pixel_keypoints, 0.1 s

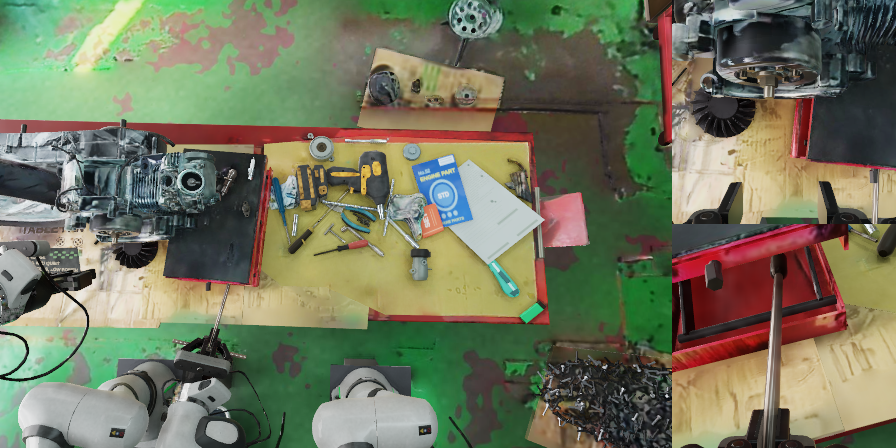R -320 289 1190, 4 -59 81, 95 27 15, 11. L -528 106 936, 17 -10 98, 98 -5 -17, 48. Camera 1332, 0 -18 -98

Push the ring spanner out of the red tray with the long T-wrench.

R365722499374663500382666499 L201594502261573503235576501
